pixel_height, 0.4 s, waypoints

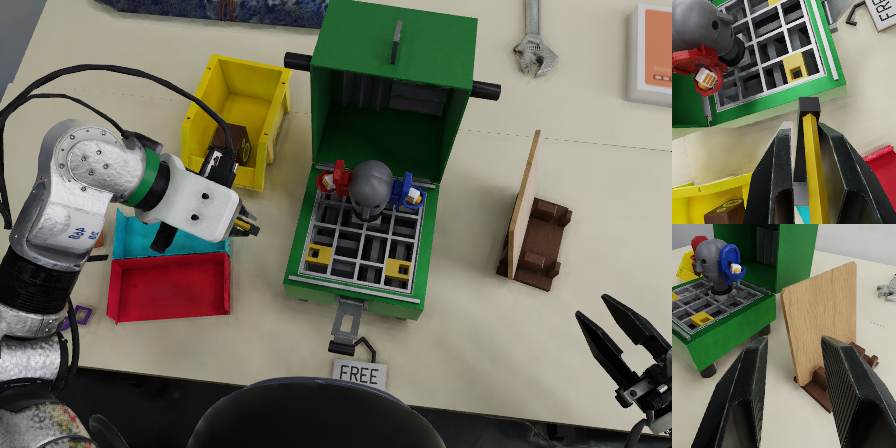R 258 509 124, -47 16 87, 88 1 48, 26. L -98 509 221, 65 76 -1, -39 32 -86, 10. Camera 683, 0 92 40, 100 0 0

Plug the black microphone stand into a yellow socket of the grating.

R598316174500500500501 L352235197457493463490
